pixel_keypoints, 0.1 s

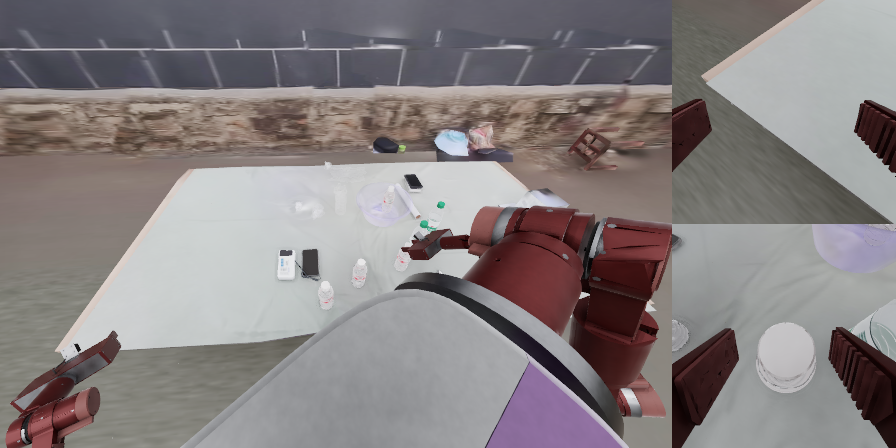R 315 93 934, -39 14 91, 80 -44 41, 57. L -730 369 656, -52 -4 85, 77 -47 44, 92. Base. Head -40 48. Camera 927, 0 -67 -74

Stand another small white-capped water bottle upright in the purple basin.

R595530502570535511576529492 L239720500282664500235703500 B500500500
